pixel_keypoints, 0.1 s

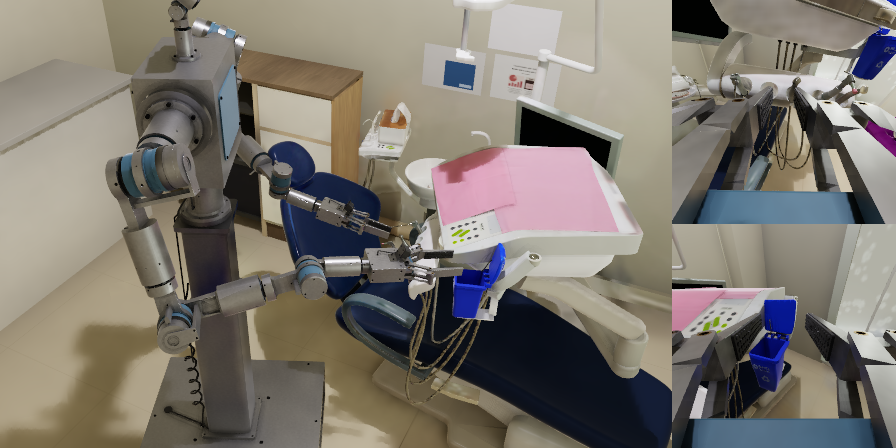R 283 93 1622, 98 -2 20, 18 56 -81, 59. L 151 23 2068, 93 35 -8, -24 43 -87, 28. Base. Camera 2172, 0 -83 -56

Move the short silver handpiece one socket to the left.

R569560500612542502622574498 L516501496551527493554514497 B500500501
